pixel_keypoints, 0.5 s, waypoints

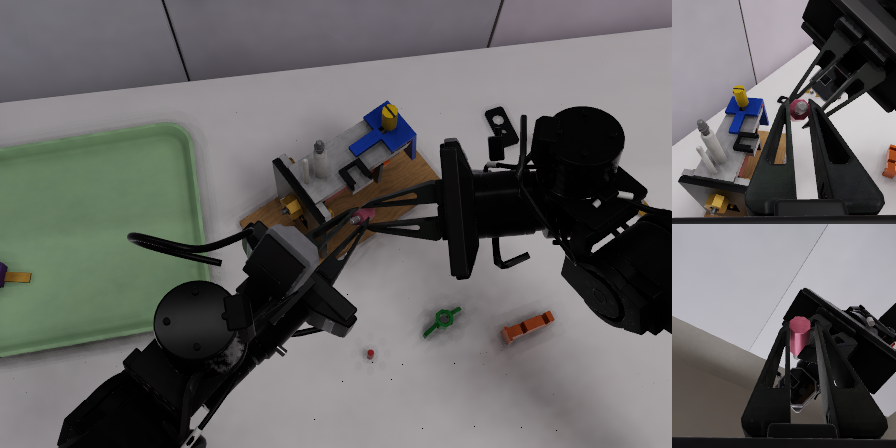R 35 -7 699, -98 9 15, 11 98 18, 15. L 14 2 693, 66 -67 34, 74 66 -16, 11. Camera 912, 0 -36 -93

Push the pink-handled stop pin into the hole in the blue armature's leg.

R676468503537448503542525505 L421649501525518503508495501
